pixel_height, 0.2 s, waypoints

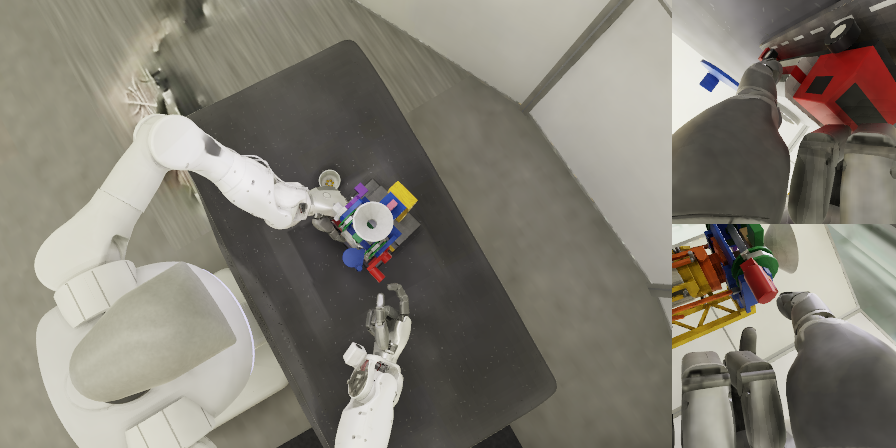R 107 1078 15, -34 -36 87, -53 -70 -49, 33, tips -49 -76 196, -45 -115 195, -23 -77 97, -4 -81 91, 15 -88 82. L 34 1267 190, 41 81 -43, 73 -1 68, 66, tips -52 61 200, -52 141 199, -21 75 100, -1 76 94, 18 83 84. Camera 1322, 0 99 16, 100 0 0

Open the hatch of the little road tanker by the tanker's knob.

R384292244500499500502t500500500i500500500 L352230053501500500457t500500500i500500500
